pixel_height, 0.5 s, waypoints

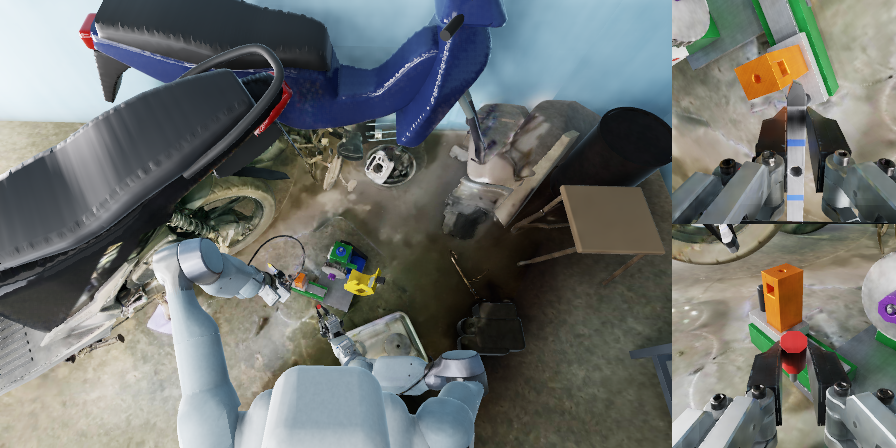R -53 1416 343, -49 31 82, 86 0 51, 16. L -176 1378 428, 29 91 28, -65 41 -64, 12. Camera 1557, 1 90 44, 100 -1 0

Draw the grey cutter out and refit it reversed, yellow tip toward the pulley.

R319307141500500500484 L282302158501577529488
